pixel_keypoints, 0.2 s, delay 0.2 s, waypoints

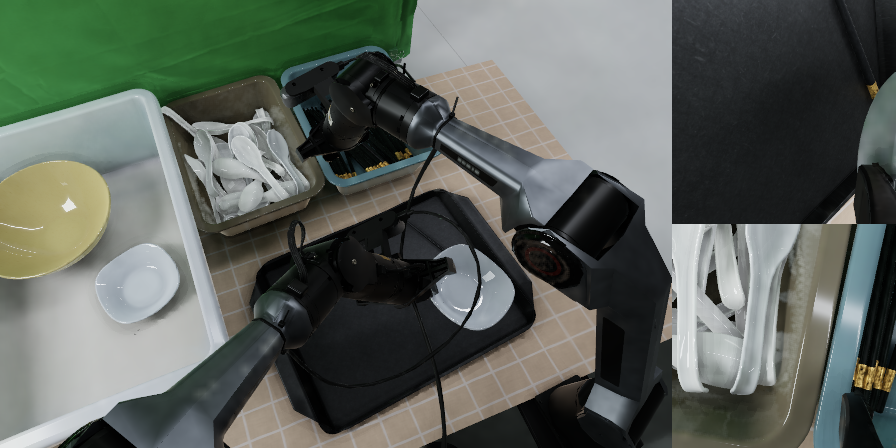R -5 -128 673, -18 11 98, 83 -52 21, 28. L 132 92 602, 63 20 75, 75 -39 -53, 6. Camera 676, 0 -47 -89

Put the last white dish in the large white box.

R514344498485394497511372499 L545575474598584479585590475
